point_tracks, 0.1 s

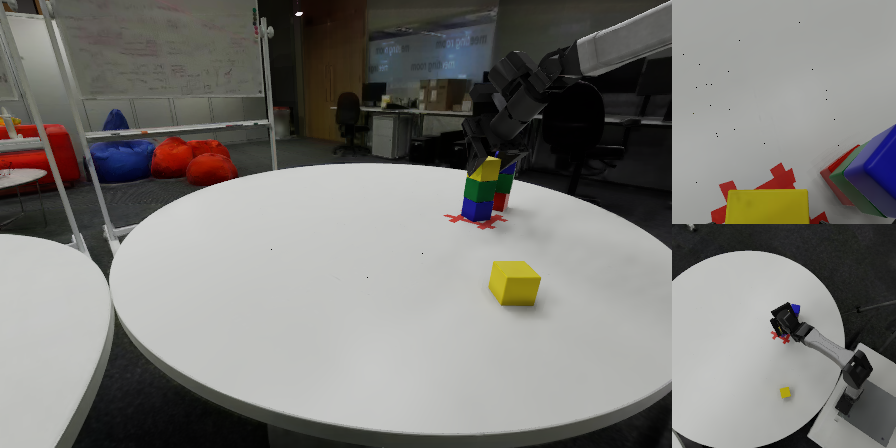R 348 -125 760, -19 42 89, 96 -12 26, 74. Camera 303, -1 -92 -39
0: (520.8, 136.6, 0.654)
1: (468.1, 172.1, 0.748)
2: (502.0, 168.9, 0.772)

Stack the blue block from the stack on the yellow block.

0: (529.6, 117.5, 0.630)
1: (474.1, 156.8, 0.724)
2: (508.4, 153.8, 0.749)
